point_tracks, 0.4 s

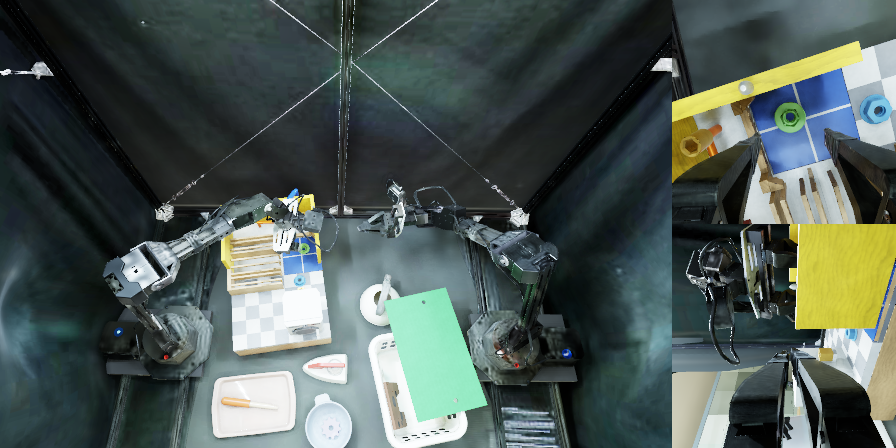R 71 11 1139, -99 13 -8, -2 42 91, 0. L -104 46 1180, 35 43 83, -13 90 -42, 49. Camera 1244, 0 -44 -90
0: (404.5, 222.3, 1.148)
1: (362.1, 226.4, 1.130)
2: (361.6, 229.4, 1.148)
10: (279.8, 221.5, 1.080)
11: (297.4, 251.3, 1.165)
12: (301.4, 229.0, 1.194)

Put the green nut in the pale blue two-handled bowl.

0: (404.5, 222.4, 1.148)
1: (362.1, 226.5, 1.130)
2: (361.5, 229.5, 1.148)
10: (280.4, 223.1, 1.091)
11: (297.1, 253.3, 1.174)
12: (300.9, 231.5, 1.205)
